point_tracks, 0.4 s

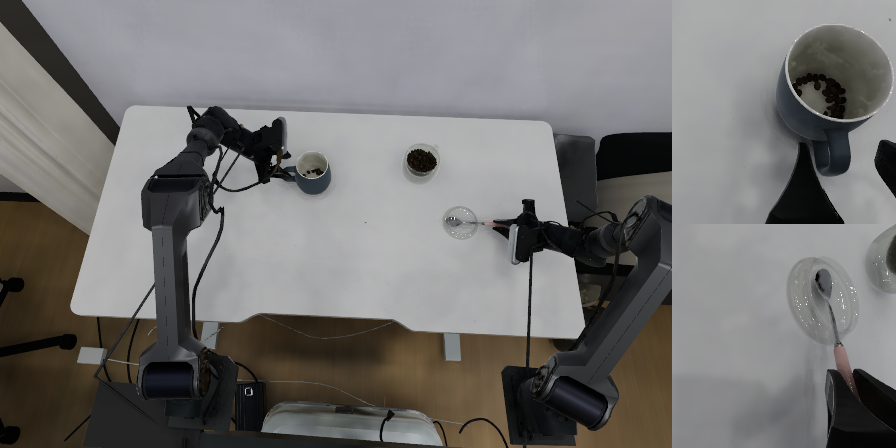R 393 2 1042, -55 -19 81, -2 -97 -24, 10. L -123 -143 1058, 60 29 75, 4 92 -39, 50. Camera 1011, 0 -38 -92
0: (546.0, 235.6, 0.945)
1: (498.5, 231.0, 1.046)
2: (499.4, 218.8, 1.039)
10: (249.4, 145.0, 0.968)
11: (285.9, 178.3, 1.045)
12: (286.0, 153.6, 1.072)

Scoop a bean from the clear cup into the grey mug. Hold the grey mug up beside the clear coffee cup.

0: (545.1, 235.5, 0.946)
1: (497.9, 228.8, 1.046)
2: (498.5, 220.8, 1.041)
10: (232.2, 133.0, 0.923)
11: (271.2, 169.4, 1.000)
12: (271.7, 143.8, 1.028)
